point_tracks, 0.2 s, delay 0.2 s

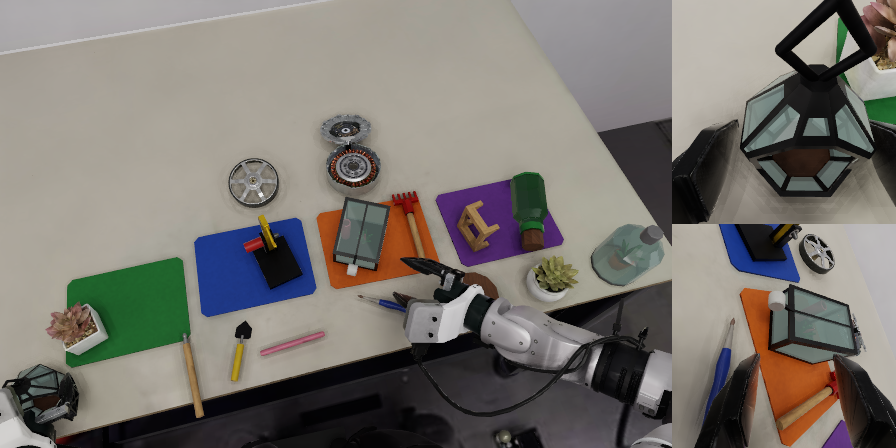R 97 78 684, -75 -32 58, 17 -94 -30, 50. L -406 229 655, -35 -45 82, 91 -37 19, 78. Camera 712, 0 -48 -88
0: (482.2, 315.4, 0.614)
1: (398.9, 301.2, 0.694)
2: (409.3, 256.5, 0.673)
10: (20.9, 469.4, 0.557)
11: (73.8, 377.5, 0.664)
12: (0.0, 408.4, 0.646)

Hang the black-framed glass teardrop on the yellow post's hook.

0: (482.1, 315.5, 0.614)
1: (398.8, 301.3, 0.694)
2: (409.2, 256.5, 0.673)
10: (23.3, 466.5, 0.559)
11: (55.5, 383.7, 0.662)
12: (23.2, 396.8, 0.654)
